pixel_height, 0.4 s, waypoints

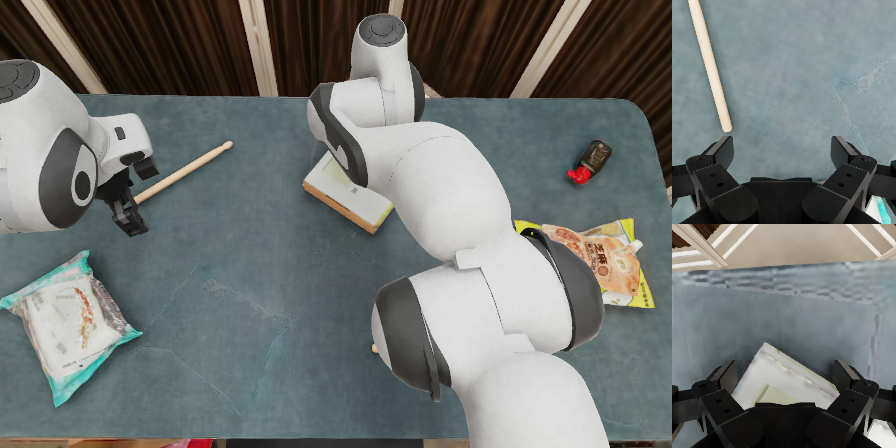R 78 841 566, 2 99 14, 100 -1 -6, 85. L -336 706 315, 0 100 2, 45 1 -89, 85. Camera 858, 1 93 37, 100 -1 0

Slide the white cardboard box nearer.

R357167021483504502499 L150143144498480500500
